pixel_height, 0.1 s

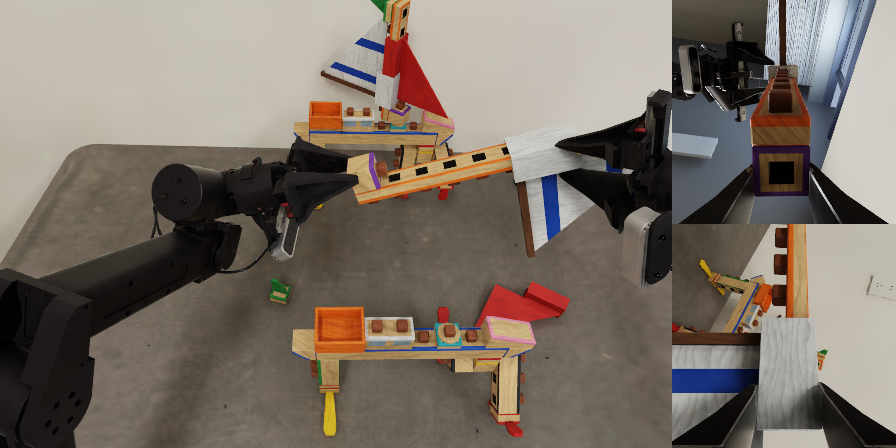R 246 304 348, -59 36 72, -37 -92 15, 35. L 20 355 381, 96 -28 -5, 9 13 99, 31. Camera 716, 1 76 65, 100 -1 0

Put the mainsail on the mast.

R538166402499499502465 L351171363500500499469
